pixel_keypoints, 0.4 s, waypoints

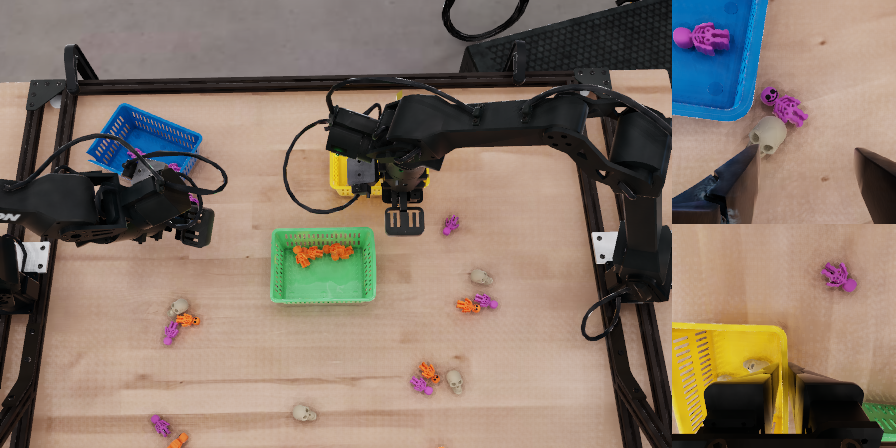R 99 -56 1045, 3 22 98, 1 98 -22, 5. L -239 -17 1030, 29 -8 95, 94 21 -26, 42. Camera 1006, -1 -36 -93

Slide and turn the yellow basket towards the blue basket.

R569412500563437499564456501 L290491513354489512316476512
